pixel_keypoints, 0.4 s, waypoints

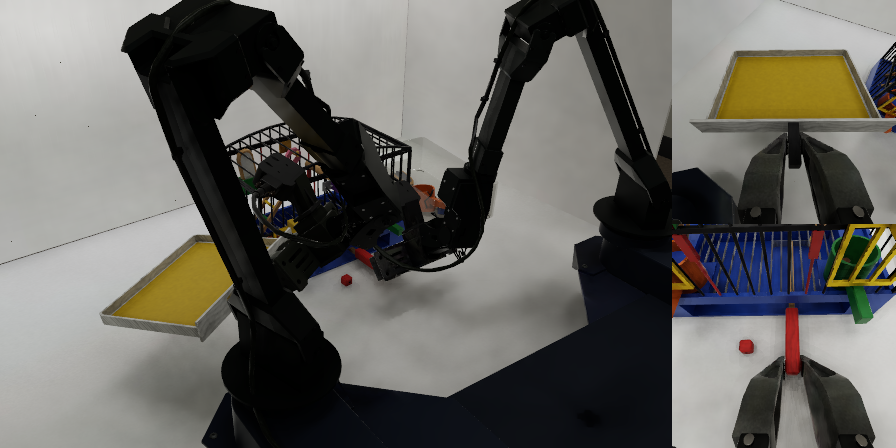R 81 75 1163, -44 28 86, 81 -28 51, 15. L -89 70 879, -67 44 60, 40 -46 79, 12. Camera 668, 0 -87 -50

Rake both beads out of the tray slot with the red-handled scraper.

R579534509536562511545558504 L493522500434577495426589505
